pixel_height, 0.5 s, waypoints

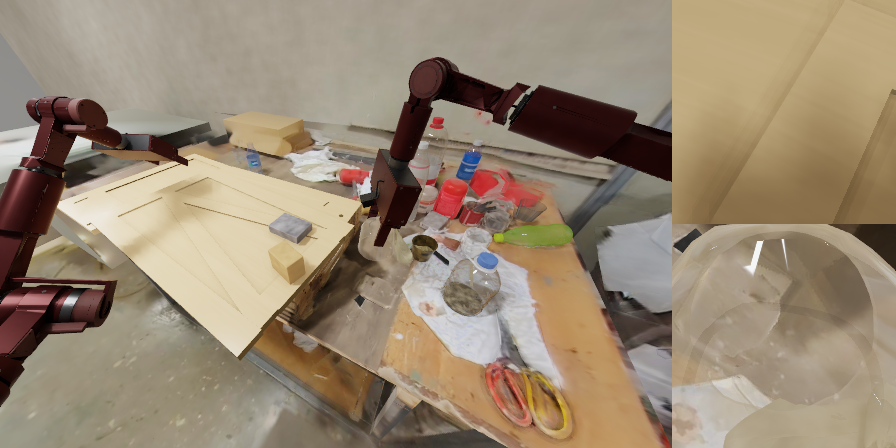R 96 338 390, -14 99 -1, -4 0 100, 85. L -549 307 687, 4 67 74, 100 1 -6, 91. Base. Camera 529, 0 64 77, 100 0 0

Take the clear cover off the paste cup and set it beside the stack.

R370251085500495500496 L170161222500500500501 B500500500
